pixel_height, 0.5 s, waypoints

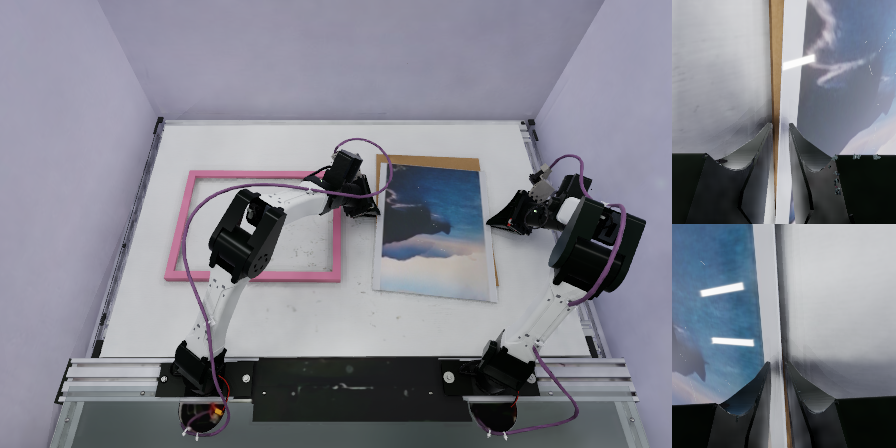R 418 915 549, -47 66 58, 77 63 -10, 10. L 105 916 581, 59 71 39, 78 -63 -4, 11. Camera 934, 0 86 51, 100 0 0

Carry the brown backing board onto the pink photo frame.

R484230016489491512498 L380222027497504491498
